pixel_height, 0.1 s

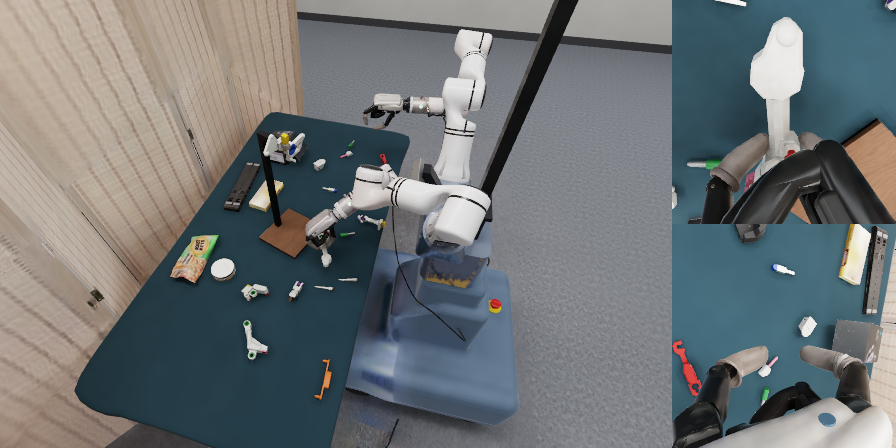R 128 815 1163, -54 82 -18, -84 -52 12, 28, tips 14 94 120, 4 122 150, -8 77 94, -25 82 78, -43 76 77. L -47 984 734, 4 100 9, -98 6 -18, 22, tips 18 95 116, 44 116 141, 34 76 79, 51 74 70, 61 81 51. Camera 1053, 0 76 64, 100 0 0

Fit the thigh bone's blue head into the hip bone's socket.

R371126238500500500508t500500500i500499500l500500500 L314248081508492503478
